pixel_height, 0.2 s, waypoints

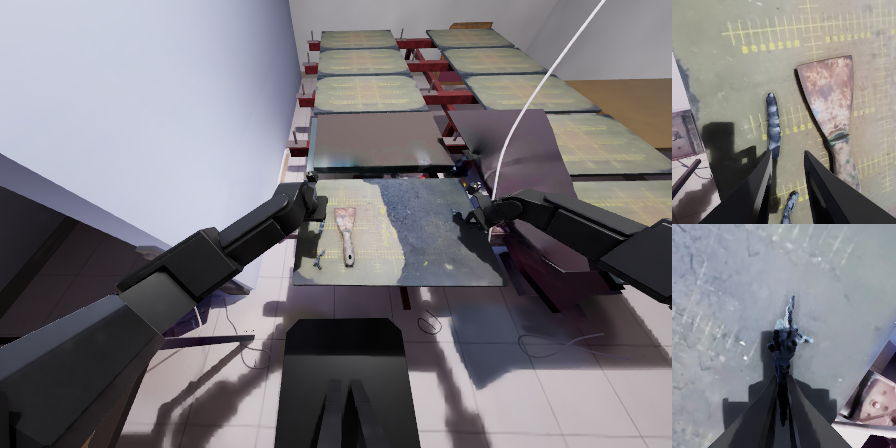R 438 554 333, -16 96 24, 89 3 46, 8. L -60 497 326, 25 94 25, 96 -21 -17, 26. Base. Camera 573, -1 86 52, 100 2 0

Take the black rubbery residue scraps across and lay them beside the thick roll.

R467218044501501508494 L323214083503500491501 B500500500
